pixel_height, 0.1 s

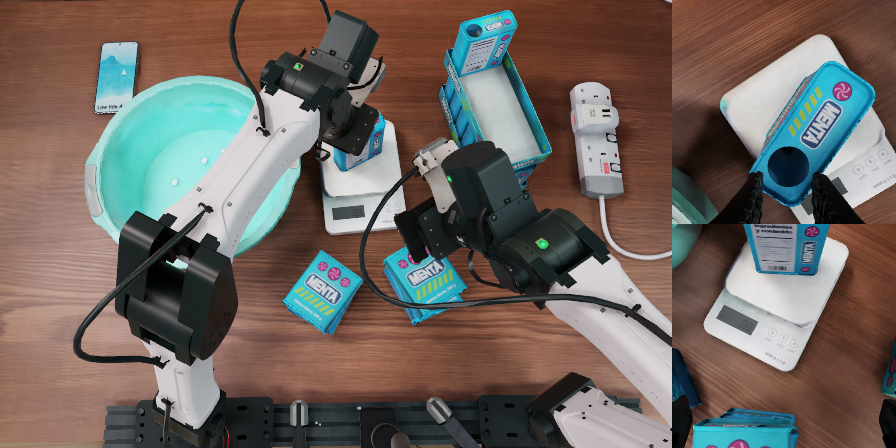R 113 723 256, -32 81 49, 84 1 54, 88. L 1 747 383, 16 94 31, 88 0 -47, 22. Camera 903, -2 95 30, 100 2 0

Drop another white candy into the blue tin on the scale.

R428205180500500500501 L345128156500500500501
